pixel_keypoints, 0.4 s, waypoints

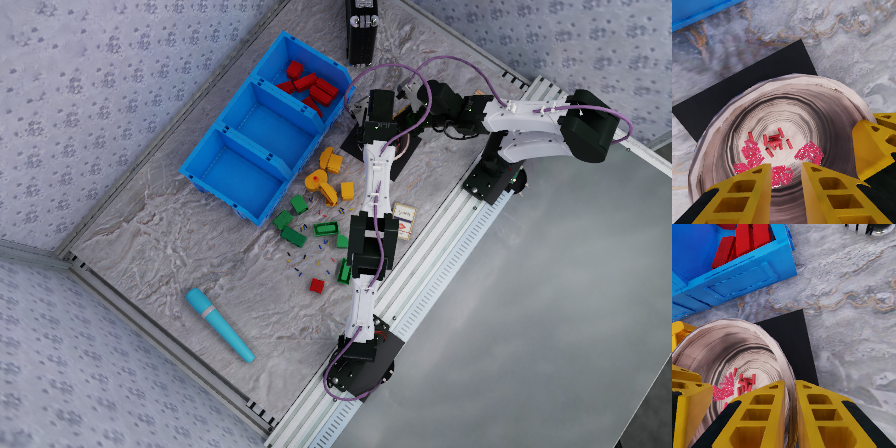R 163 -279 1306, -65 -12 75, 63 -64 44, 6. L 109 -227 1285, 8 -17 98, 85 -51 -16, 20. Camera 1290, 1 -20 -98

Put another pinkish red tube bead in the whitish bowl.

R597340499559345501563340498 L541387479545384482533390480
